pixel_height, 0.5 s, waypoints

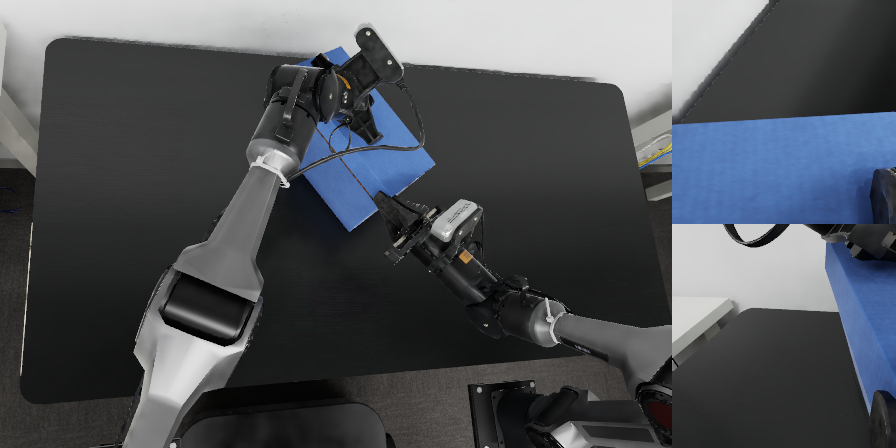R 242 662 217, -68 18 71, 72 36 60, 3. L 211 657 368, 56 73 40, 58 -1 -81, 0. Camera 850, 24 94 25, 97 -25 0

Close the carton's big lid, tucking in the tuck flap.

R386199185527499467497 L359112168496502504500
